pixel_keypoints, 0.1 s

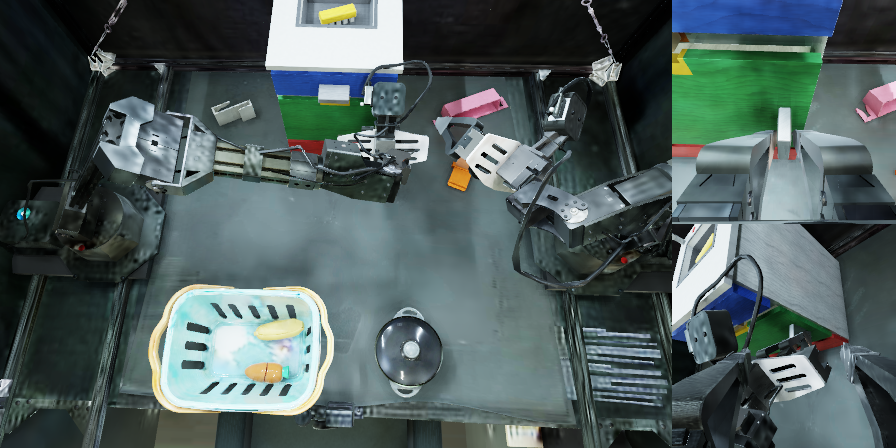R 178 -137 596, -38 -64 67, 73 23 64, 64. L 79 -174 749, 4 -56 83, 100 1 -3, 10. Camera 777, -1 -34 -94

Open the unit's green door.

R671432500602346498634380502 L536413485545377489534374490
